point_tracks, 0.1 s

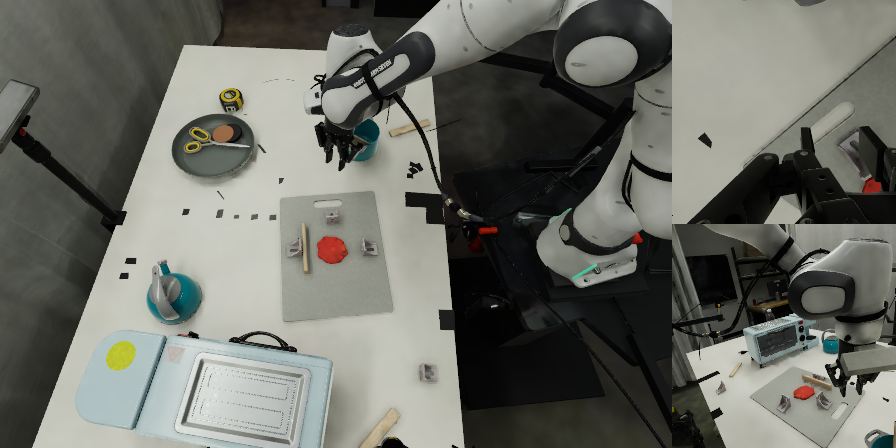R -1 -164 1008, -8 62 78, 79 52 -33, 39. Camera 930, 0 -48 -88
0: (339.6, 124.5, 0.914)
1: (326.9, 156.9, 1.018)
2: (344.5, 167.1, 0.998)

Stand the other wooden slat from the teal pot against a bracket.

0: (346.9, 114.6, 0.914)
1: (332.3, 145.9, 1.019)
2: (347.6, 158.4, 0.998)
